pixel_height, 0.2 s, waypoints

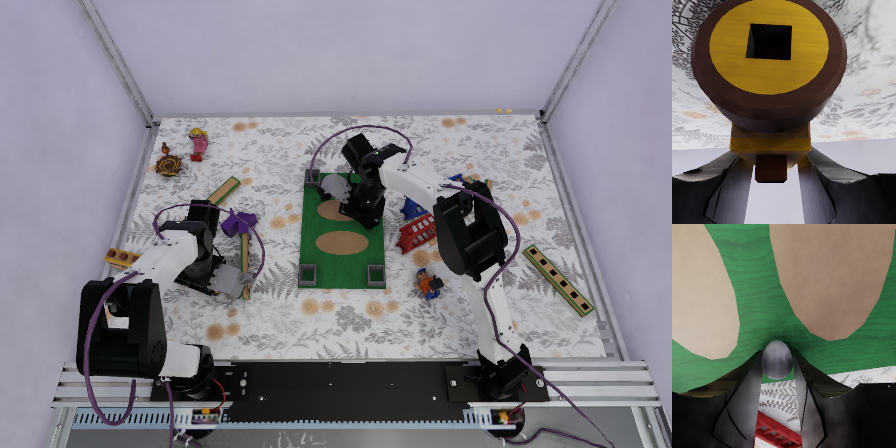R 66 921 549, -26 96 4, 21 1 98, 23. L -363 904 404, -29 95 8, -26 0 -96, 31. Camera 944, -1 86 51, 100 1 0

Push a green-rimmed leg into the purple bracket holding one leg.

R369220027501502500477 L182274040500500500469
